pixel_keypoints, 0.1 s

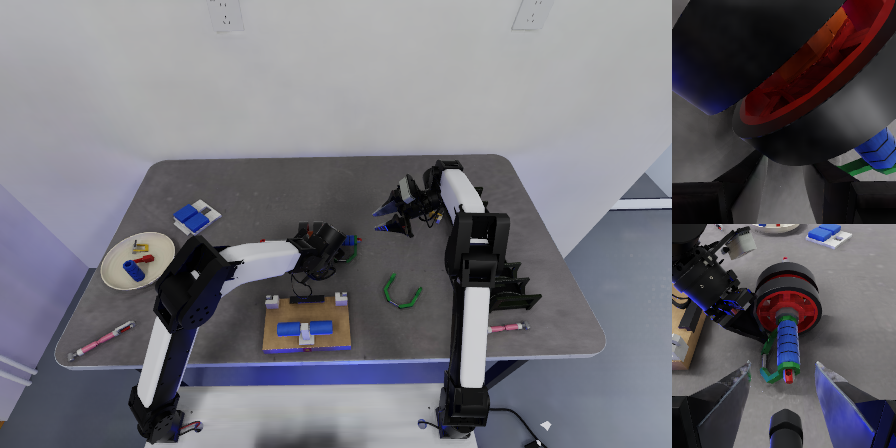R 112 -9 882, -86 35 36, -1 -74 68, 45. L -18 100 940, 17 9 98, 66 -75 -5, 24. Camera 815, 0 -64 -76

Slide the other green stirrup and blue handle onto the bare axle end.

R587477488544512490544484500 L480553459496543464483563464
